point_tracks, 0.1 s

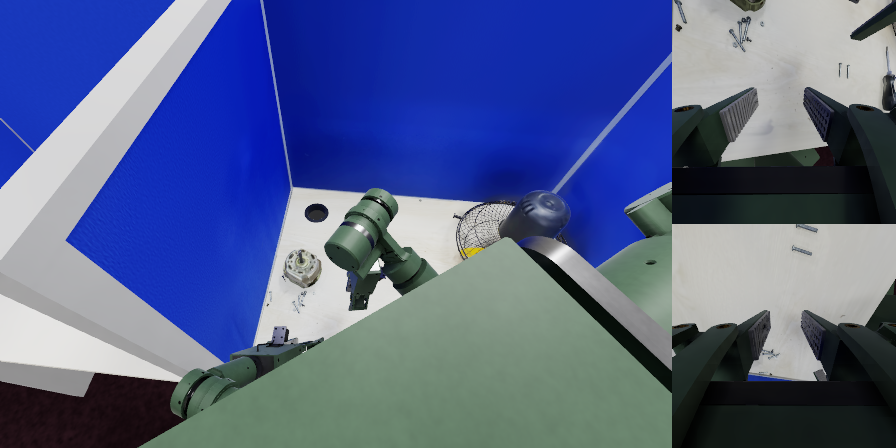R 39 173 752, -7 58 81, 11 81 -57, 38. L -64 270 723, 34 16 93, 94 -12 -32, 56. Base. Head -30 55. Camera 828, 1 -57 -82
0: (359.3, 274.4, 0.655)
1: (350.9, 286.1, 0.769)
2: (354.3, 309.5, 0.735)
10: (281.2, 355.1, 0.612)
11: (323.2, 343.6, 0.711)
12: (292.7, 343.6, 0.736)
base: (0.000, 0.000, 0.000)
head: (-0.522, 0.961)

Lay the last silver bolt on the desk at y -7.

0: (348.5, 268.2, 0.642)
1: (341.4, 280.6, 0.756)
2: (344.0, 304.4, 0.723)
10: (281.3, 355.2, 0.612)
11: (323.4, 343.6, 0.711)
12: (292.6, 343.6, 0.736)
head: (-0.521, 0.958)
